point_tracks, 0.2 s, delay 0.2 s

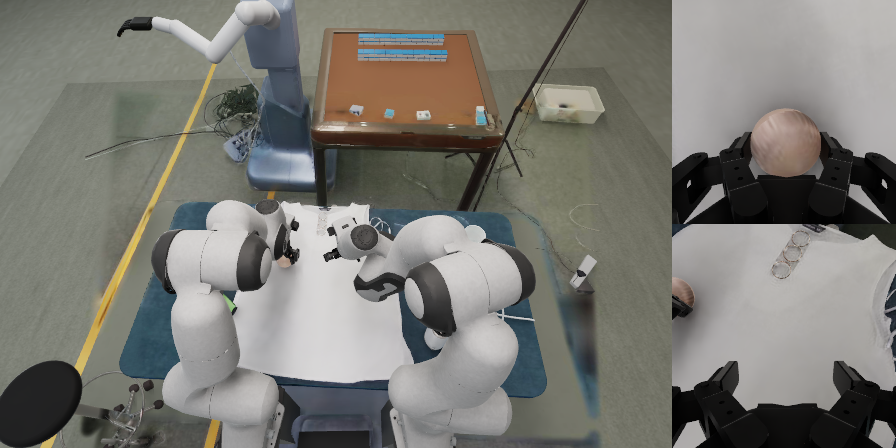R 22 95 1230, -16 19 97, 90 -37 22, 85. L -192 127 1330, 3 55 84, 94 27 -22, 59. Camera 1212, -2 -55 -83
0: (349.0, 247.2, 1.113)
1: (328.5, 257.5, 1.218)
2: (355.9, 245.6, 1.241)
10: (279.0, 241.9, 1.229)
11: (294.0, 261.3, 1.321)
12: (274.9, 255.1, 1.338)

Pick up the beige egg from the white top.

10: (280.5, 241.8, 1.230)
11: (290.2, 259.6, 1.326)
12: (280.8, 256.6, 1.334)
